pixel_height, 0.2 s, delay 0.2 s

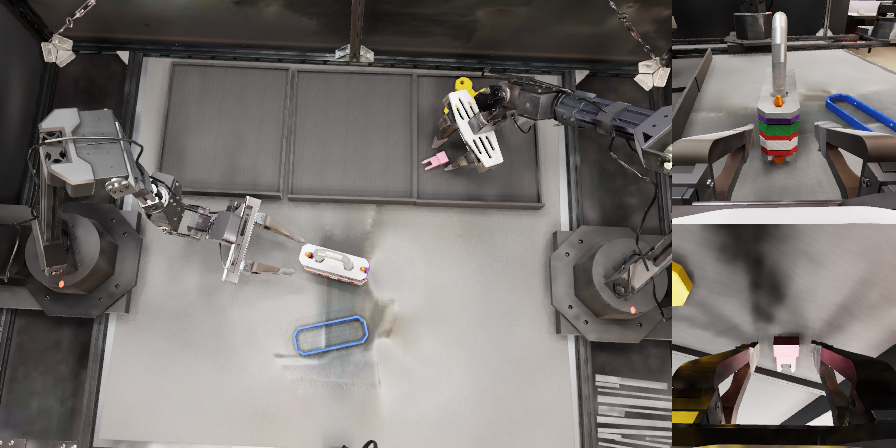R 207 1042 384, -33 94 -13, 40 1 -92, 43. L -72 1008 186, 94 21 -26, -26 -1 -96, 48. Camera 1061, 0 97 23, 100 0 0

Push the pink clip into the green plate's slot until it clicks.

R444156018500500500496 L293255052500500500501
